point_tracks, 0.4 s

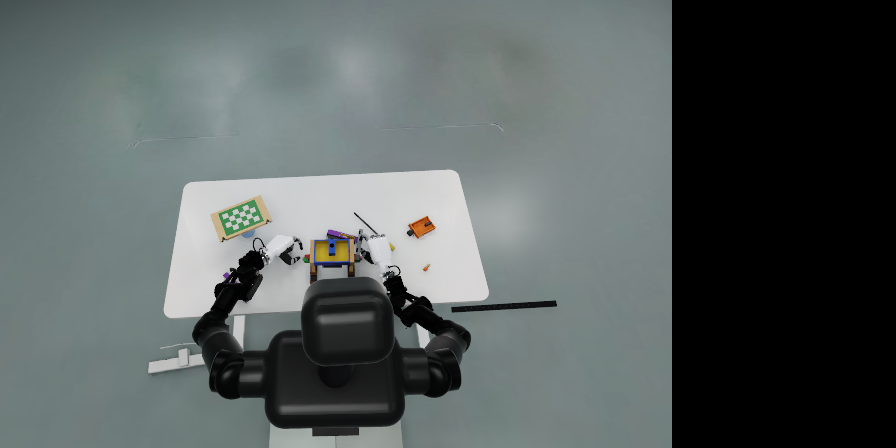R 87 72 1362, -81 -22 55, 13 -97 -19, 22, tips -45 123 184, -48 168 202, -49 123 148, -68 130 138, -88 137 128. L -138 112 1402, 78 37 50, 22 -92 33, 28, tips 36 112 189, 39 176 200, 43 125 148, 65 130 140, 85 134 133. Camera 1309, 0 -47 -88
0: (387.8, 251.8, 1.297)
1: (358.5, 248.8, 1.366)
2: (360.1, 238.0, 1.358)
3: (-0.045, 0.123, 0.184)
4: (-0.048, 0.168, 0.202)
5: (-0.049, 0.123, 0.148)
6: (-0.068, 0.130, 0.138)
7: (-0.088, 0.137, 0.128)
10: (272.9, 242.3, 1.342)
11: (301.7, 247.4, 1.410)
12: (298.5, 259.2, 1.394)
13: (0.036, 0.112, 0.189)
14: (0.039, 0.176, 0.200)
15: (0.043, 0.125, 0.148)
16: (0.065, 0.130, 0.140)
17: (0.085, 0.134, 0.133)

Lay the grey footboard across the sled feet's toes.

0: (391.2, 249.3, 1.286)
1: (362.0, 243.5, 1.354)
2: (362.7, 238.3, 1.350)
10: (271.0, 241.1, 1.326)
11: (300.4, 247.6, 1.393)
12: (295.9, 261.3, 1.370)
14: (0.039, 0.177, 0.200)
